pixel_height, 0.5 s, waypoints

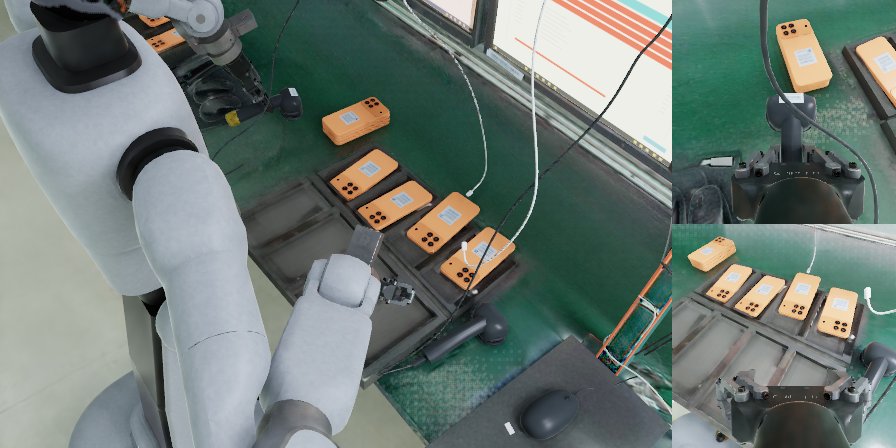R 82 921 641, 27 77 58, 90 0 -43, 96. L -160 968 1183, 40 91 12, 29 0 -96, 29. Camera 1063, 0 77 64, 100 0 0

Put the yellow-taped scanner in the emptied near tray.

R382281142500500500501 L284161093500470500471
